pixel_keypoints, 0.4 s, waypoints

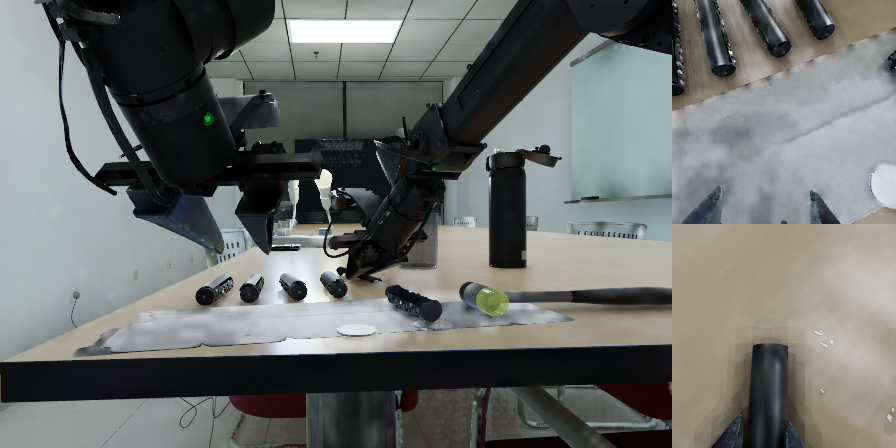R 35 74 662, -40 66 63, 83 -2 56, 18. L -82 16 365, 18 70 69, 97 -1 -24, 40. Camera 97, -1 -100 -2

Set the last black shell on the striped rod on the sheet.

R562474496518555503529554489 L343347499439529498370529501
